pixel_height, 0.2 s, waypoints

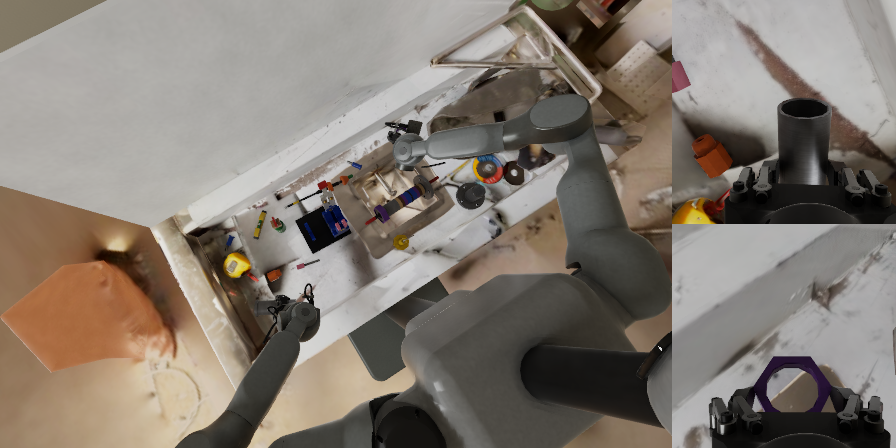R 258 1048 545, 12 81 58, 98 -1 -20, 76. L -202 1031 -98, -37 93 6, 4 8 -100, 48. Camera 1069, 0 98 18, 100 0 0

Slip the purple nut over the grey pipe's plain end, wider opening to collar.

R402135027500500500459 L278306044501500500455
